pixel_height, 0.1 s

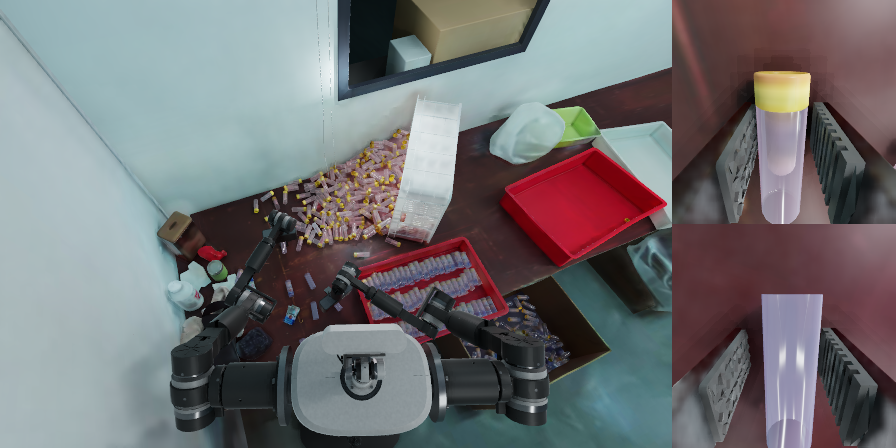R -24 1447 467, -9 99 12, 77 0 64, 36. L -262 1446 750, 0 100 9, 98 -2 21, 27. Camera 1462, -1 86 51, 100 1 0

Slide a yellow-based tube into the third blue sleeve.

R334302015500500500491 L283244015500501501492
